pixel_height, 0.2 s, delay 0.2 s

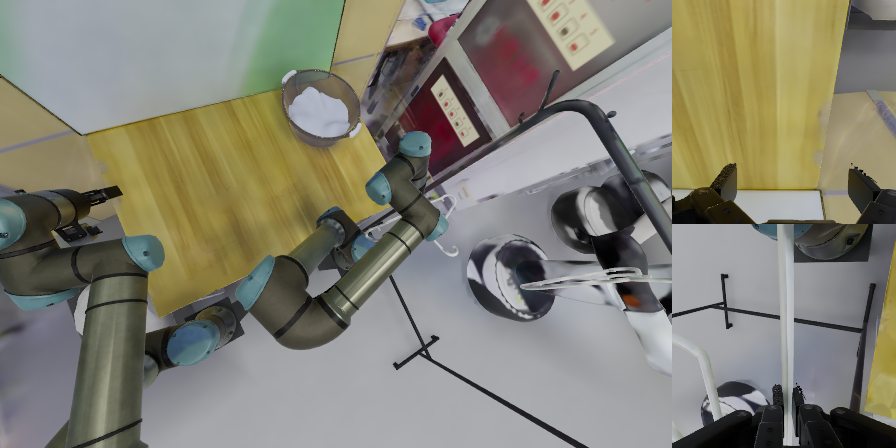R 445 677 232, 46 84 -27, -40 47 79, 9. L -503 698 208, -21 87 45, -89 1 -45, 87. Camera 990, 23 95 23, 97 -23 0

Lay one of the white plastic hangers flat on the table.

R378199234507519523491 L096198291500500500501
